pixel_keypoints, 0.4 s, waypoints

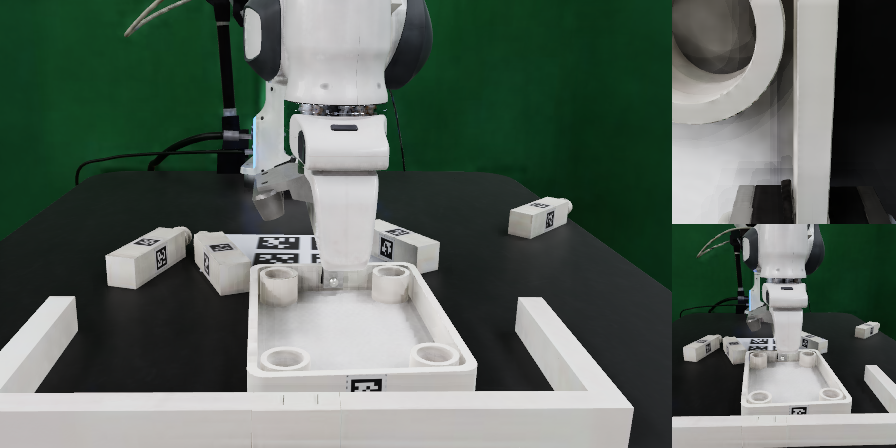R -4 43 629, -2 96 28, -11 -28 95, 6. Camera 239, 2 -96 -28

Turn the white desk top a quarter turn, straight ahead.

R499375499498583484494557514
